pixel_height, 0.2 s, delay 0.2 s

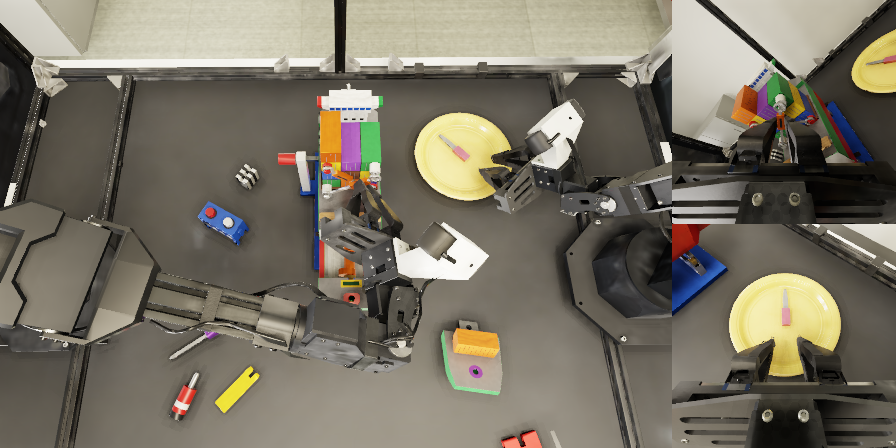R 265 640 322, -50 66 56, 75 0 67, 30. L 35 489 211, -8 23 97, 68 73 -12, 9. Camera 684, -1 95 32, 100 1 0

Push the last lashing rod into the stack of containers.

R491164045500500500499 L366189192499498505491
